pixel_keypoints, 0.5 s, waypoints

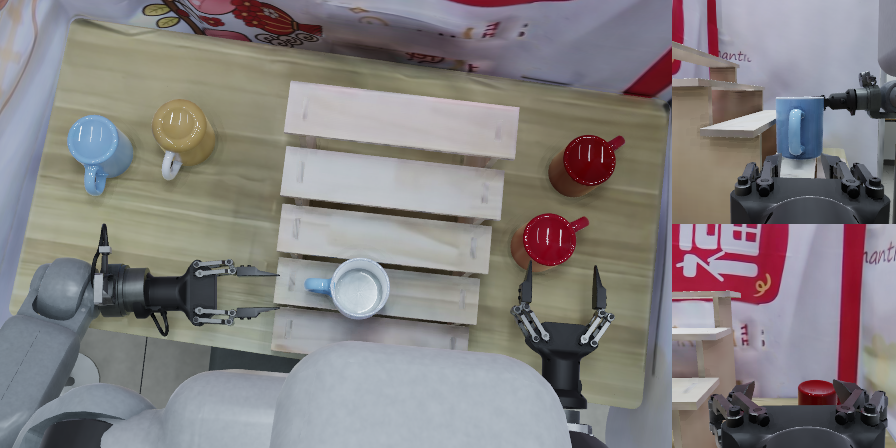R 312 59 1149, 8 -97 23, 100 8 -2, 89. L -92 96 1182, 100 -2 0, 2 99 -17, 46. Camera 1320, 0 -16 -99

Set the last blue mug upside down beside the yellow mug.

R723695500684560500767569500 L397603501481639501481564502
